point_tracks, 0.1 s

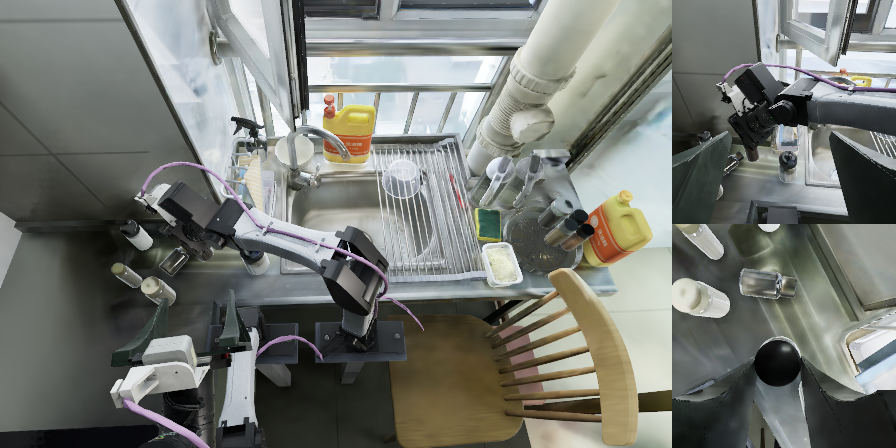R -325 35 850, -65 6 76, 43 -79 44, 38. L -191 108 510, -13 -94 31, 99 -11 8, 87. Camera 962, 2 -48 -88
0: (215.7, 237.8, 0.760)
1: (186.9, 249.7, 0.838)
2: (201.9, 229.5, 0.863)
10: (198.3, 396.8, 0.473)
11: (236.3, 297.3, 0.515)
12: (156.9, 307.1, 0.506)

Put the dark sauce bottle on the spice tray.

0: (214.6, 234.2, 0.741)
1: (187.6, 238.3, 0.824)
2: (193.0, 231.1, 0.832)
10: (198.2, 396.7, 0.473)
11: (236.3, 297.2, 0.515)
12: (157.0, 307.0, 0.506)
